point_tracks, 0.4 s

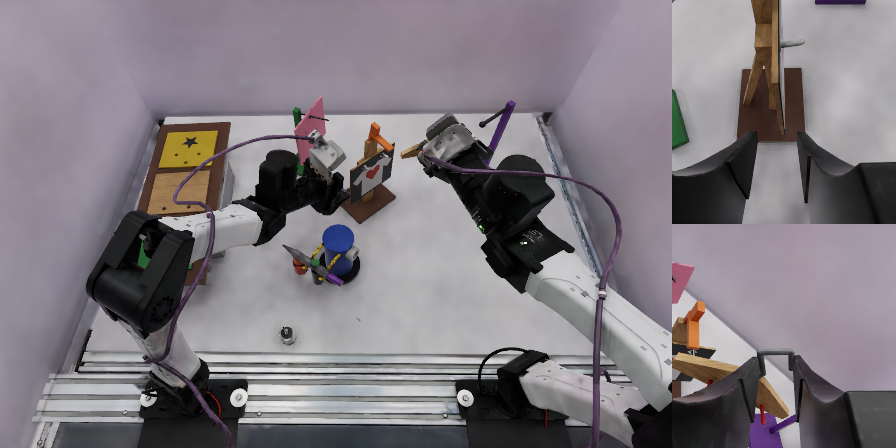R 176 -158 661, -39 -83 39, 71 -54 -45, 28. L 12 -79 877, 74 -35 57, 63 64 -44, 34. Camera 827, -3 -54 -84
0: (480.1, 186.4, 0.614)
1: (430.0, 138.3, 0.672)
2: (453.9, 119.5, 0.650)
10: (298.0, 205.8, 0.809)
11: (349.2, 195.9, 0.865)
12: (333.5, 181.2, 0.889)

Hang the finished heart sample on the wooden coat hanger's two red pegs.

0: (480.1, 186.4, 0.614)
1: (436.8, 133.0, 0.666)
2: (446.7, 125.1, 0.657)
10: (307.3, 201.6, 0.820)
11: (357.4, 191.8, 0.876)
12: (341.7, 177.5, 0.901)
